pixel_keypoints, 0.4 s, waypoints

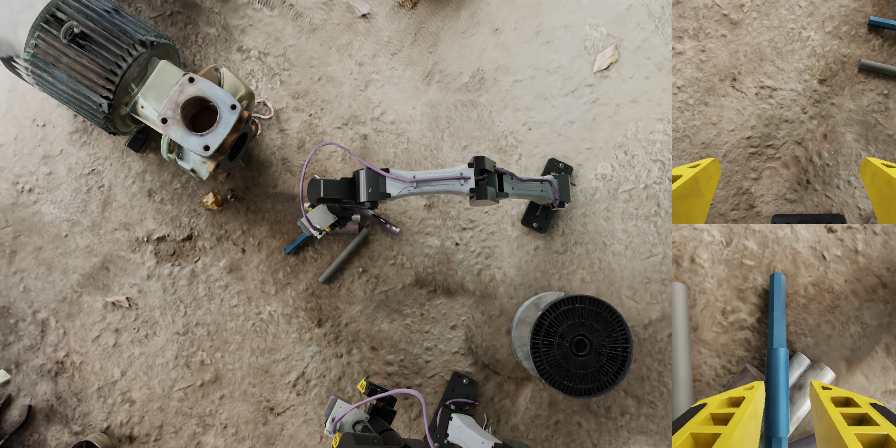R -39 -15 1317, -46 34 82, -66 -75 -6, 30. L 32 378 1064, -43 -13 90, 45 -89 9, 94. Camera 1404, 0 -9 -100

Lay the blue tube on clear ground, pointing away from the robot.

R504471536489506534478488535
